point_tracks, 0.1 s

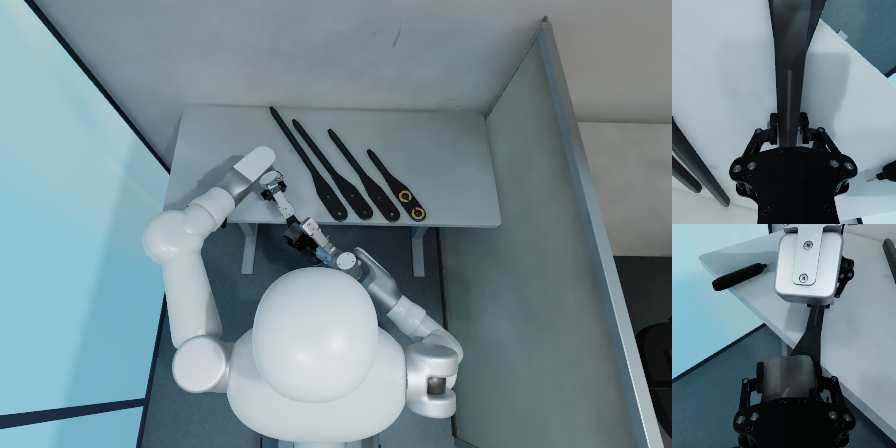R -139 28 1260, -70 -41 58, 65 -69 31, 57. L -210 -100 1316, 2 25 97, -84 53 -12, 24. Camera 1202, 2 -38 -93
0: (319.1, 247.8, 1.190)
1: (287.2, 240.2, 1.248)
2: (302.9, 224.3, 1.272)
10: (270.3, 183.5, 1.200)
11: (271.4, 198.9, 1.313)
12: (282.2, 192.4, 1.319)

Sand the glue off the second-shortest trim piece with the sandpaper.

0: (327.5, 245.8, 1.194)
1: (297.5, 236.2, 1.257)
2: (309.7, 224.1, 1.274)
10: (270.3, 183.5, 1.200)
11: (273.1, 197.9, 1.314)
12: (280.5, 193.4, 1.318)
